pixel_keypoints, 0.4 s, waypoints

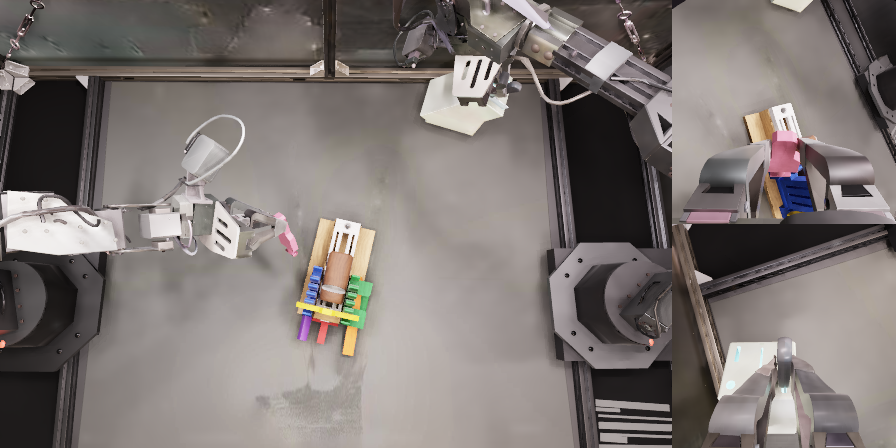R 253 -205 667, 46 29 84, -31 94 -15, 10. L -88 -3 637, 76 -8 65, 63 34 -70, 20. Camera 769, 2 -18 -98

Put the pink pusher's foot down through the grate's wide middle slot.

R651225500666292499663310501 L395483484481503466478485439
